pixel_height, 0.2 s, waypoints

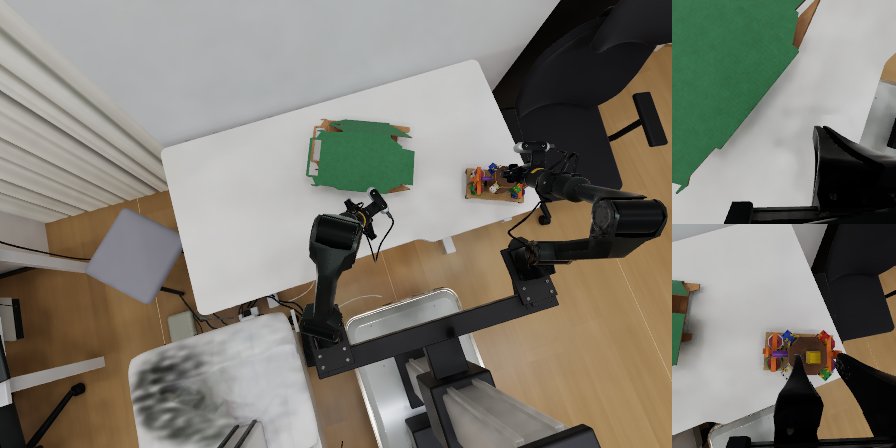R 554 1069 393, 2 88 48, 100 -2 -1, 45. L 100 1165 267, 27 92 28, 58 8 -81, 0. Camera 1255, 0 98 21, 100 0 0

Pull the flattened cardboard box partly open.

R511169190500489497501 L369211096496479504500
